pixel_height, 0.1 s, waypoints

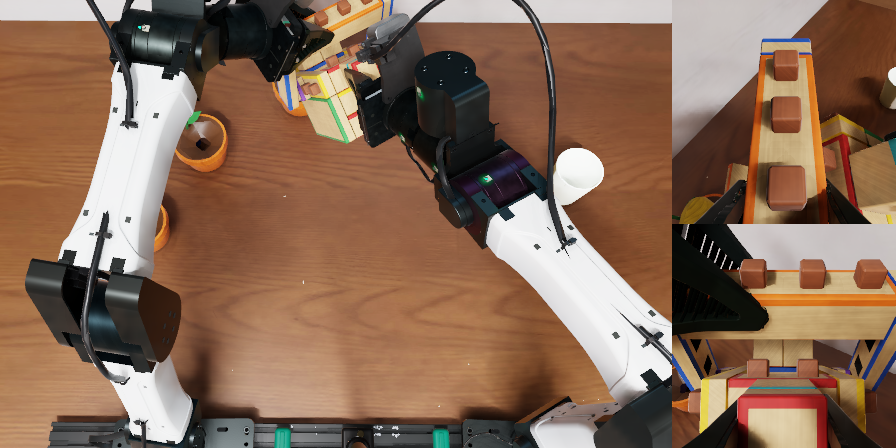R 33 583 409, -50 35 79, 85 0 53, 32. L -23 566 458, 74 51 45, 52 -1 -85, 31. Camera 901, 0 94 34, 100 0 0

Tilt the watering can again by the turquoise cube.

R362074313498499499499 L318029336500500500469
